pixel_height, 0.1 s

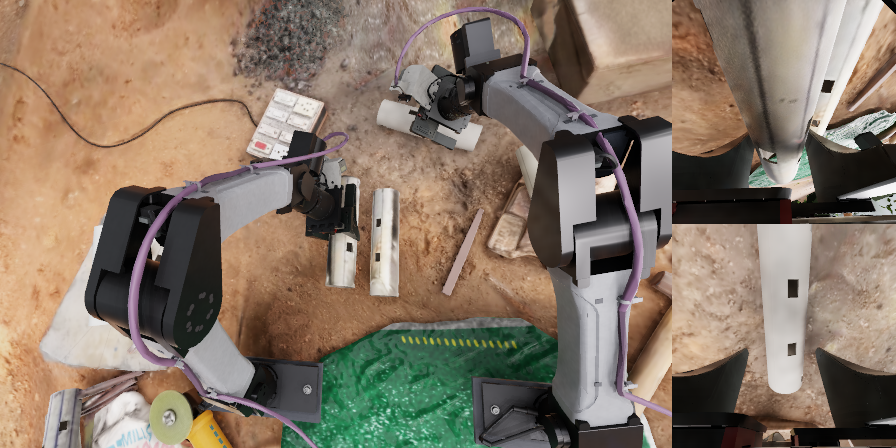R 112 656 387, -37 86 34, 40 -19 90, 86. L -110 663 146, 34 94 -4, 94 -34 -5, 60. Camera 742, -18 95 24, 98 19 0

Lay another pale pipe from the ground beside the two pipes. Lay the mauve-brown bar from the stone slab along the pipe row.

R433121074501499500501 L348242068501499500480
